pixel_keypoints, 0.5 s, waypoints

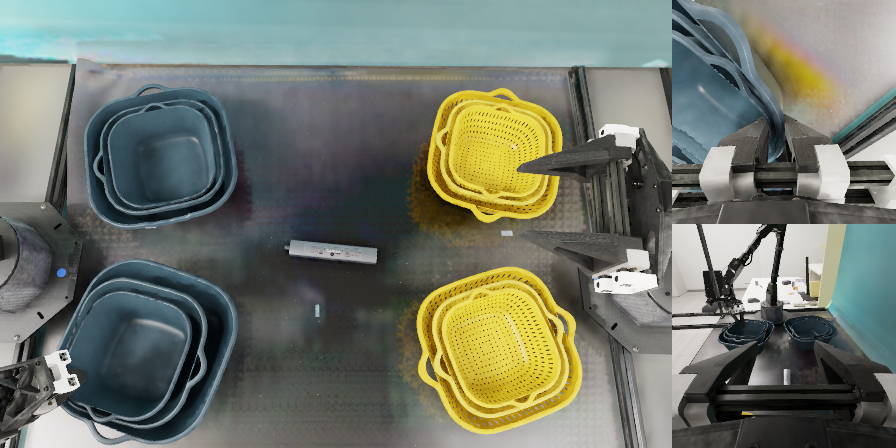R 186 -22 442, -100 -8 3, 9 -95 30, 61. L -344 207 610, 30 10 95, -84 51 21, 10. Camera 716, 3 -29 -96

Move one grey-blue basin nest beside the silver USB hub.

R826479500 L132783440219750450231739453
